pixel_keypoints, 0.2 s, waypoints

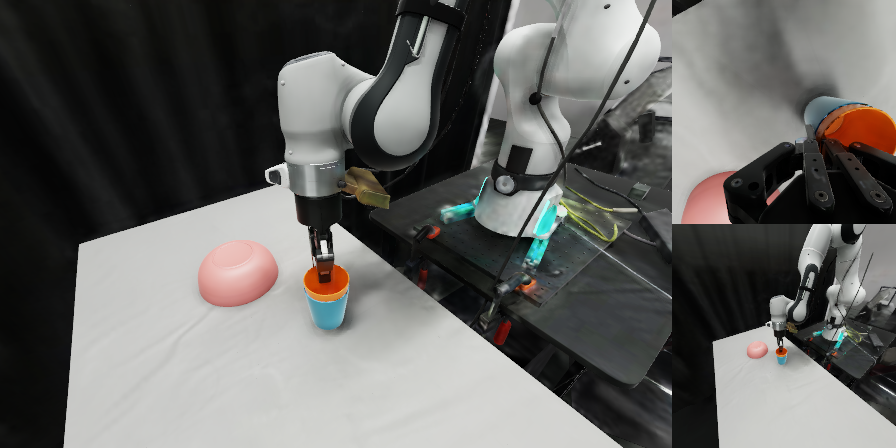R -20 94 537, 5 89 45, 15 44 -89, 5. Camera 459, -3 -82 -57

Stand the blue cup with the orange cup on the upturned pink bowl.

R483476486488562484490572493
